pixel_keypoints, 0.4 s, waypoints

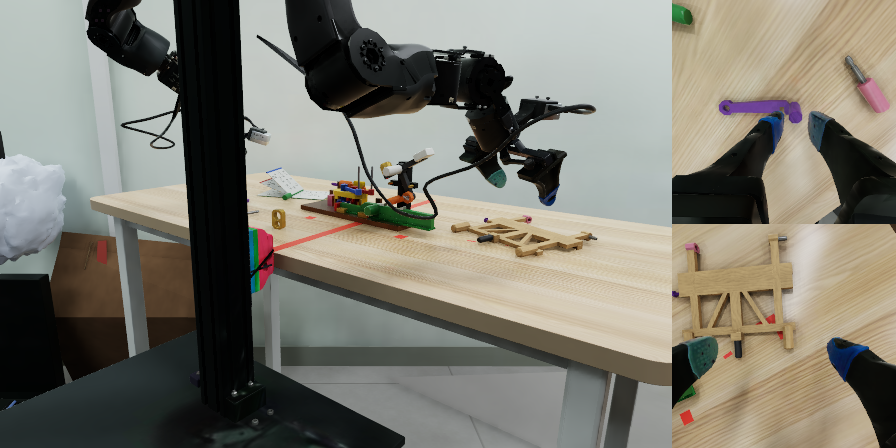R 285 -49 718, 52 71 47, 37 31 -88, 94. L -213 -81 1035, 26 93 25, -2 26 -97, 22. Camera 230, 0 -97 -25

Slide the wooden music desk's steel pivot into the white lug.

R667407536670479532728507530 L386365500401448503406443497
